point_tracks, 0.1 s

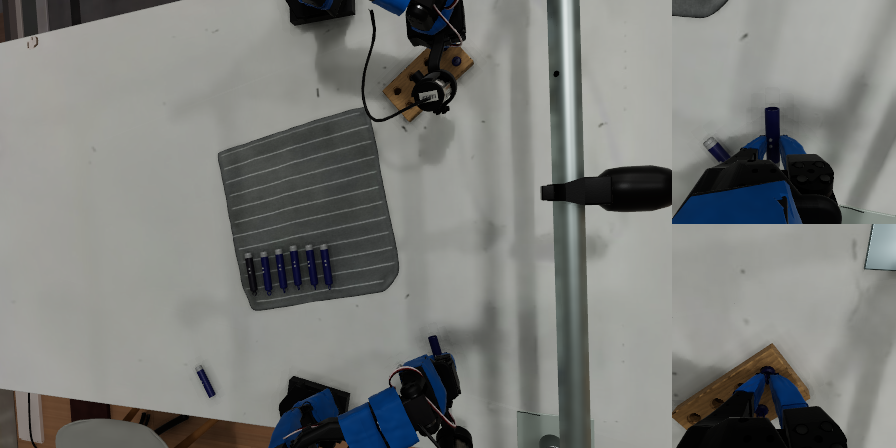R 154 -243 604, 36 -5 93, 93 -8 -36, 5. L 151 186 630, 35 -7 93, 89 -27 -35, 11. Camera 665, -34 6 -94
0: (438.6, 5.1, 0.492)
1: (442.7, 43.0, 0.609)
2: (461.7, 38.9, 0.600)
10: (431.8, 394.4, 0.518)
11: (456.3, 356.5, 0.625)
12: (434.1, 360.3, 0.636)

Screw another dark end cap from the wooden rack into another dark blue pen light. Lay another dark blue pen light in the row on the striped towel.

0: (428.9, -0.8, 0.476)
1: (442.5, 41.1, 0.589)
2: (458.1, 36.8, 0.581)
10: (420.0, 377.8, 0.507)
11: (445.8, 341.7, 0.614)
12: (431.4, 343.6, 0.621)
